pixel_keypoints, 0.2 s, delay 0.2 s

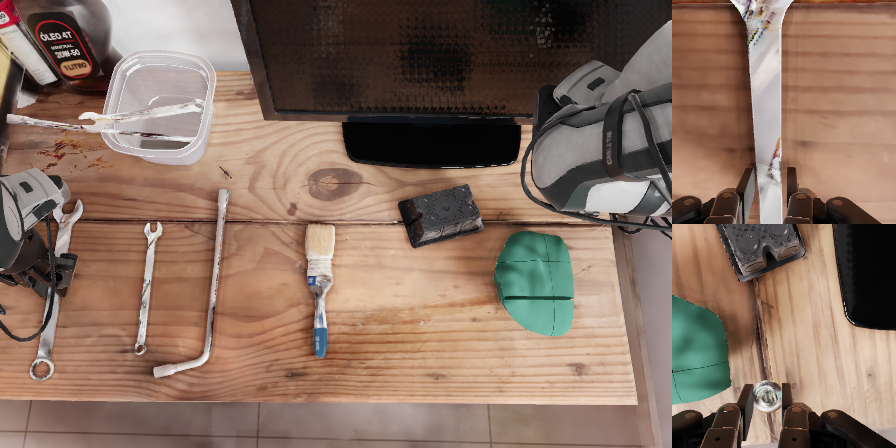R 331 -48 824, 1 32 95, 14 -94 31, 24. L -439 100 882, 0 54 84, 100 1 0, 27. Camera 884, 0 -31 -95

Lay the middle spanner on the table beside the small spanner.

R763397500727460505728441495 L176531479231592481196591481
